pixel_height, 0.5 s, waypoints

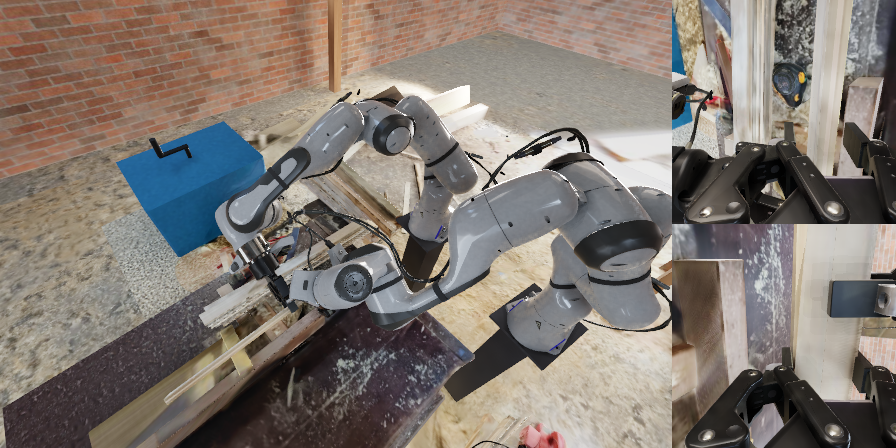R -120 785 365, 57 49 -66, 31 -87 -38, 54. L -75 779 403, -32 87 38, 57 50 -66, 49. Camera 967, 0 76 65, 100 0 0

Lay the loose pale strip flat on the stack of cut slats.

R293306182502500503461 L323295268500500500499
